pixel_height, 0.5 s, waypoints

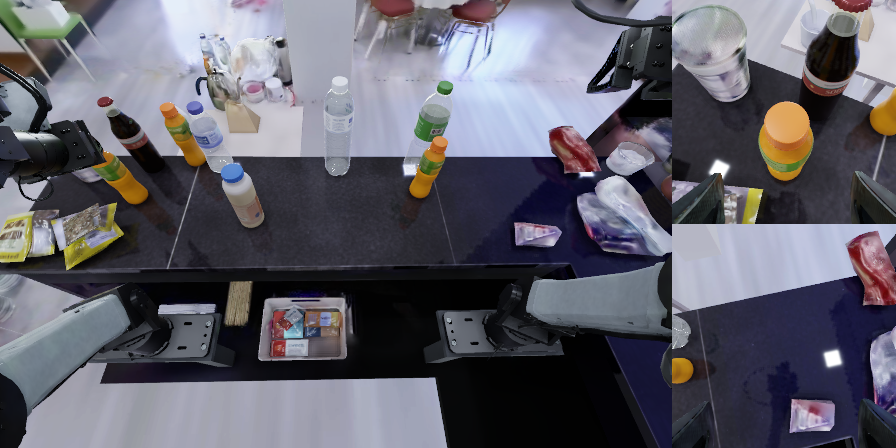R 406 230 365, 11 83 55, 98 0 -18, 70. L -443 358 354, -33 66 68, 90 0 44, 62. Camera 554, 2 86 51, 100 -2 0

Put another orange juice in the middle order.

R624087323500500500499 L090151156495500498499
